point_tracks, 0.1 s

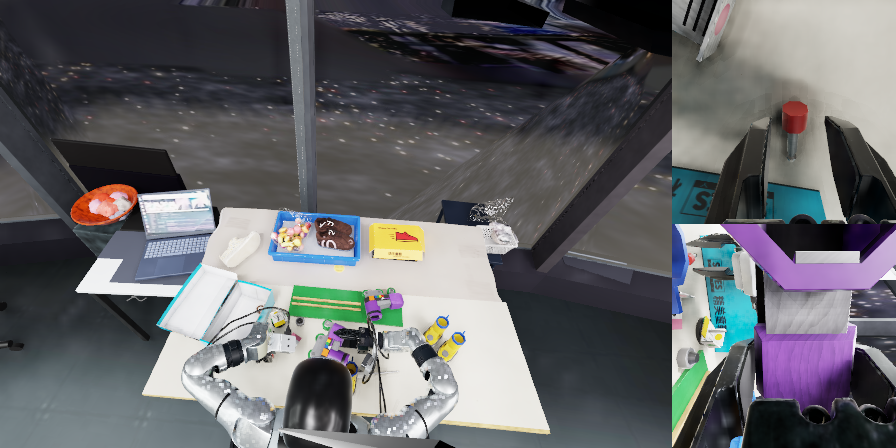R 3 330 858, -100 -6 3, 2 -67 -74, 51. L -212 424 953, 0 69 72, -3 72 -69, 31. Camera 1019, 3 -67 -74
0: (378.3, 340.6, 0.855)
1: (336.6, 342.1, 0.884)
2: (337.2, 332.6, 0.832)
10: (263.6, 340.3, 0.866)
11: (268.8, 363.5, 0.936)
12: (271.6, 347.4, 0.971)

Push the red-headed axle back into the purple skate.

0: (378.2, 340.5, 0.855)
1: (336.7, 339.5, 0.869)
2: (337.0, 335.4, 0.847)
10: (264.6, 340.8, 0.873)
11: (269.6, 363.7, 0.943)
12: (272.5, 347.8, 0.978)
